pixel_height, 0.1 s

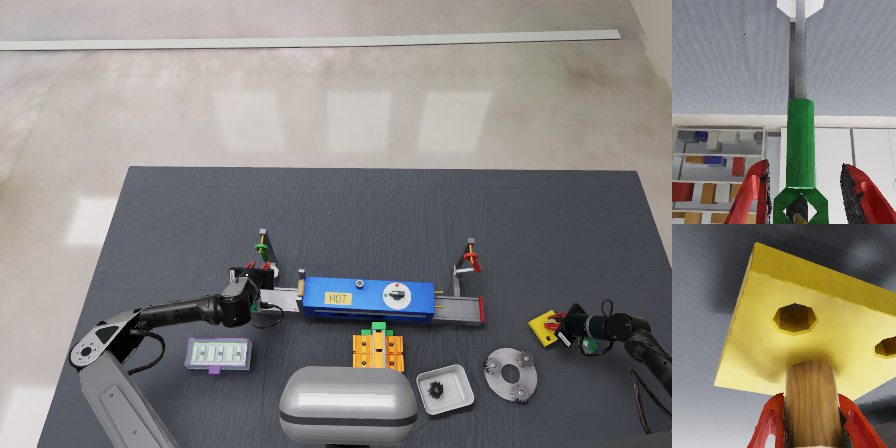R 548 1199 344, -33 89 30, -67 0 -75, 21. L -225 1063 458, 4 70 71, -100 -1 6, 29. Camera 1261, -2 88 48, 100 2 0

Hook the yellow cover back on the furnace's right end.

R551321063506494493479 L260266199500500500501
